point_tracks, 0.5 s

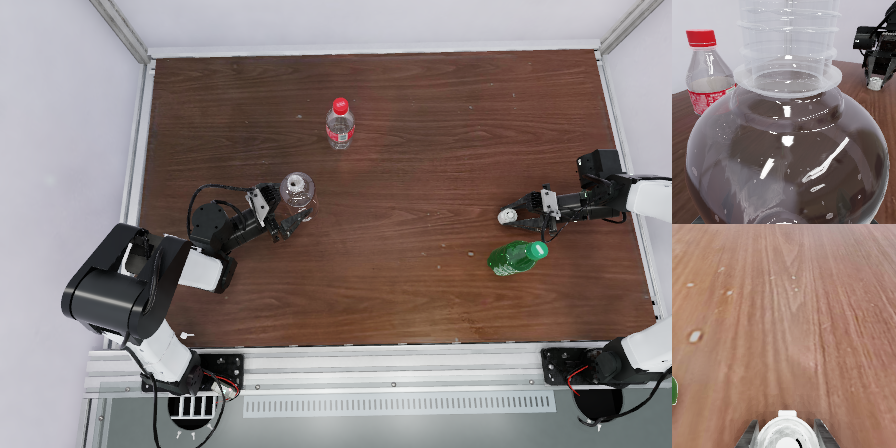R 375 -17 794, -85 13 51, -1 -97 23, 32. L -75 -52 743, 85 -47 23, 52 83 -22, 64. Camera 786, -1 -25 -97
0: (572.4, 207.8, 0.733)
1: (509.0, 228.0, 0.788)
2: (506.1, 205.0, 0.801)
10: (246.0, 226.4, 0.715)
11: (309.7, 215.4, 0.734)
12: (289.3, 182.0, 0.752)

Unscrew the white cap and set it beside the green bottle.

0: (566.9, 210.8, 0.743)
1: (505.9, 237.4, 0.792)
2: (500.7, 203.7, 0.813)
10: (248.4, 227.2, 0.722)
11: (315.0, 221.9, 0.736)
12: (287.7, 177.5, 0.762)
